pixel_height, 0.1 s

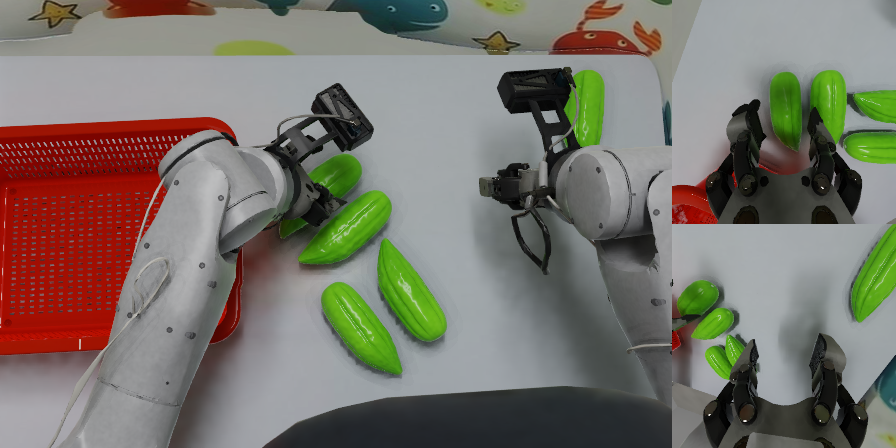R 206 924 271, -23 92 31, 97 18 17, 74. L -19 974 285, 38 87 30, 59 2 -80, 60. Camera 1026, 0 97 23, 100 0 0

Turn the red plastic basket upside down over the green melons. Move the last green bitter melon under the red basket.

R531170101496505497501 L320175089506500503499
